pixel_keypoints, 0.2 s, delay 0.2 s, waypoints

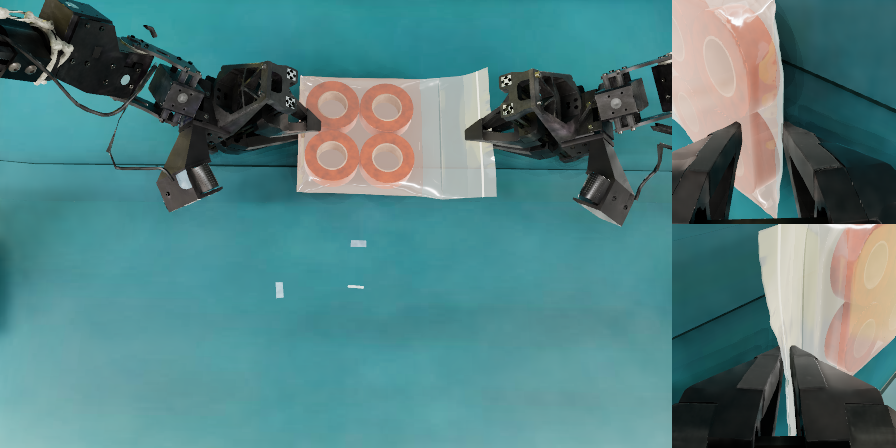R 158 -97 836, -78 17 60, -62 -24 -75, 1. L -39 -102 836, 76 21 62, -65 21 73, 21. Camera 797, 0 -30 -95

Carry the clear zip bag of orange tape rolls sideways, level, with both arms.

R755324498660379516634352480 L370305494446371508488339475
